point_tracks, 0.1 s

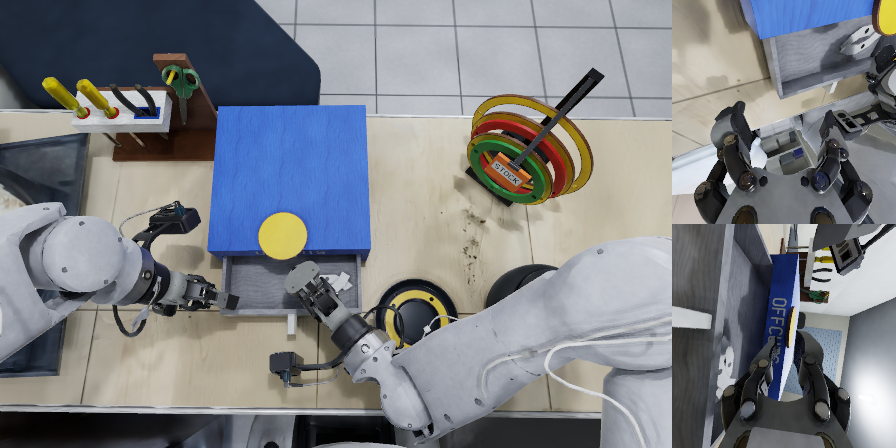R -61 82 642, -66 -64 40, -14 -41 -90, 23. L -203 121 628, 34 36 87, 94 -3 -35, 92. Camera 753, 0 -28 -96
0: (348.2, 330.6, 0.594)
1: (300.9, 278.7, 0.661)
2: (294.9, 270.7, 0.623)
10: (150.3, 282.9, 0.524)
11: (237.2, 302.5, 0.609)
12: (178.2, 299.5, 0.648)

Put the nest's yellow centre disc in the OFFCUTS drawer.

0: (347.8, 330.8, 0.597)
1: (300.4, 279.1, 0.663)
2: (294.7, 271.3, 0.625)
10: (150.5, 282.7, 0.524)
11: (237.3, 302.4, 0.609)
12: (178.3, 299.4, 0.648)
